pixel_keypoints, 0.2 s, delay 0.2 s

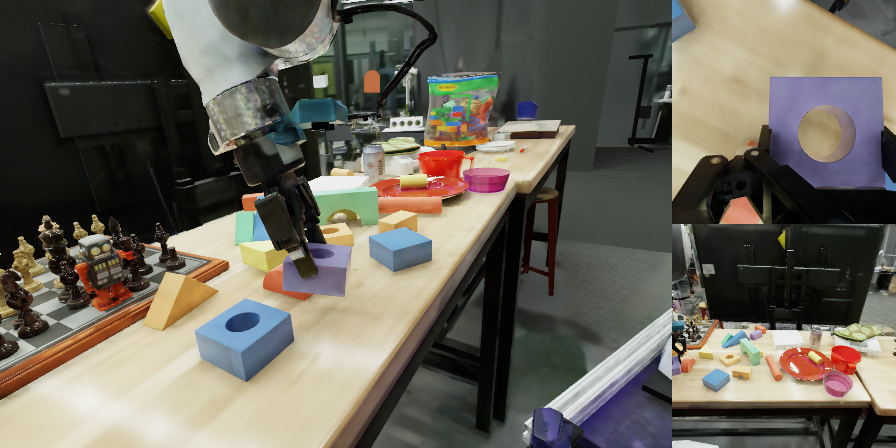R -26 46 449, 38 90 19, -13 26 -96, 74. Camera 261, -8 -94 -33

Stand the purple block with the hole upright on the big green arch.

R484335587488470527491475616
